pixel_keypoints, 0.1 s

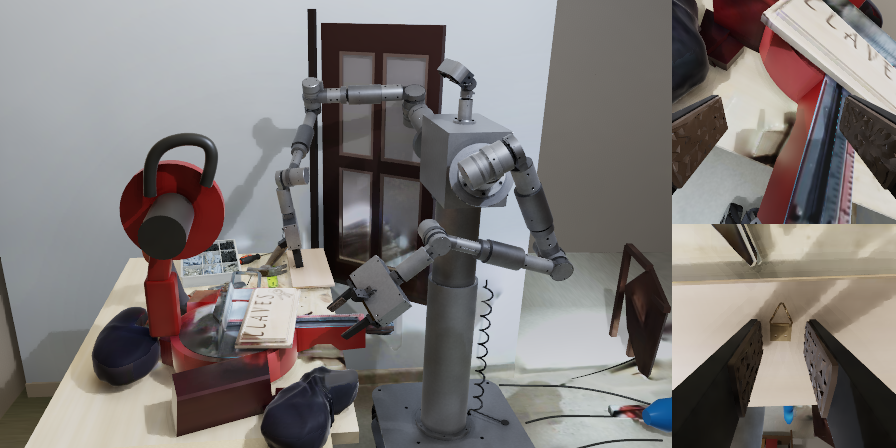R -124 126 2027, 18 91 37, -11 -35 93, 27. L 11 230 1452, -77 62 15, -40 -65 64, 78. Camera 847, 0 -94 -34

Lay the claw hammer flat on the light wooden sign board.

R455502498464556495462546500 L545600499
